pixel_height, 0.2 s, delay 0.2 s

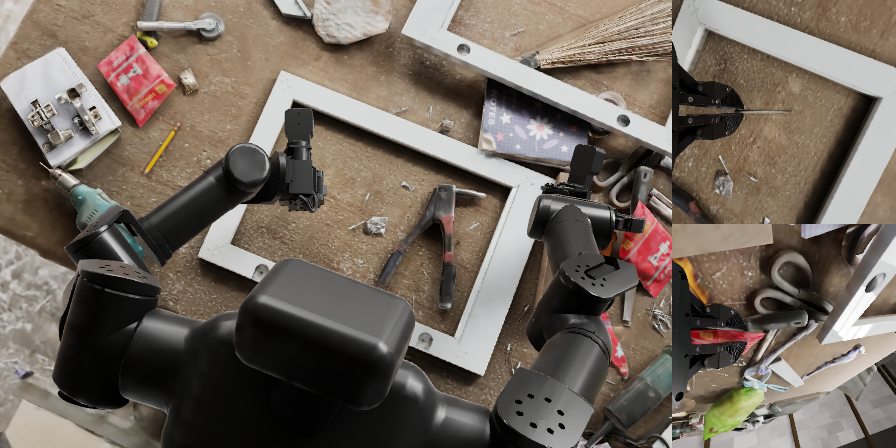R 573 1479 254, 82 57 2, 54 -77 -34, 15. L -59 1483 294, 2 100 -1, 100 -2 3, 5. Camera 1525, 0 99 17, 100 0 0

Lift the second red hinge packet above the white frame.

R635224047500500500485 L307205016501500502517
